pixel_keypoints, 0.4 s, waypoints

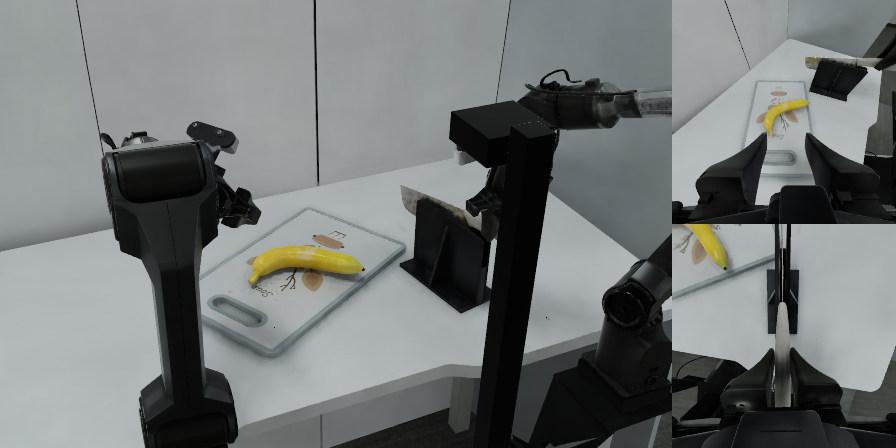R 236 8 1240, -14 72 68, 82 -30 48, 18. L -137 -20 1190, 45 24 86, 81 31 -50, 49. Camera 800, 0 -85 -52

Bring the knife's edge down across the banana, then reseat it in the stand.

R681426504653521506663516499 L354444500423490499386467501
